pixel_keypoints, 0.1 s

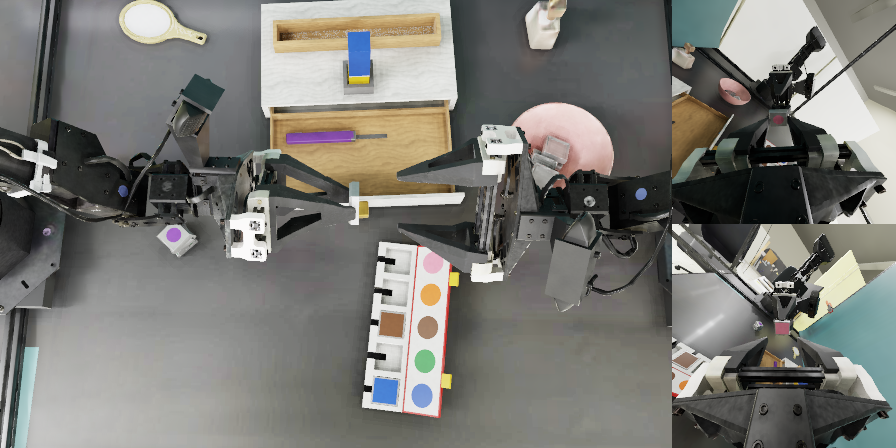R 77 -20 619, -100 -2 6, -1 -86 -52, 49. L 8 -21 627, 100 2 -2, -3 51 -86, 31. Camera 804, -4 -24 -97

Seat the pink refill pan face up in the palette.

R693479503568523502571426497 L392467496510483501511453486
